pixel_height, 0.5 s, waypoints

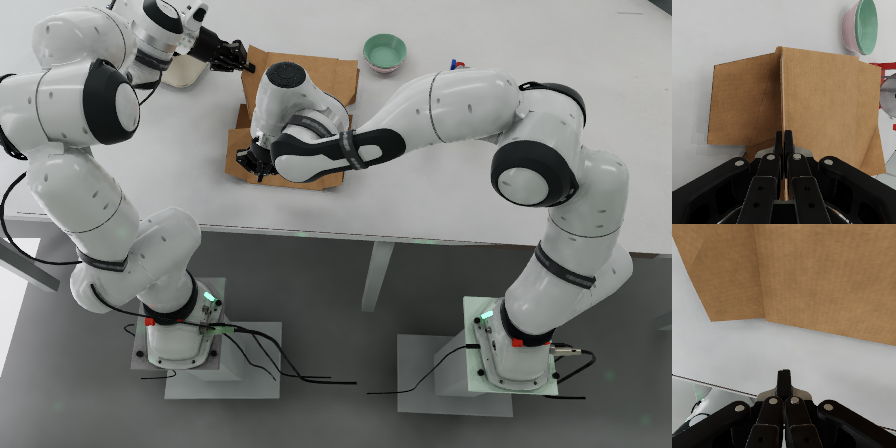R -165 1041 586, -26 96 -5, 97 26 1, 0. L -208 1026 892, 72 69 7, 69 -71 -12, 4. Camera 1129, 1 91 41, 100 -1 0

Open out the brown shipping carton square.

R262176085502498500501 L252067115500500505496
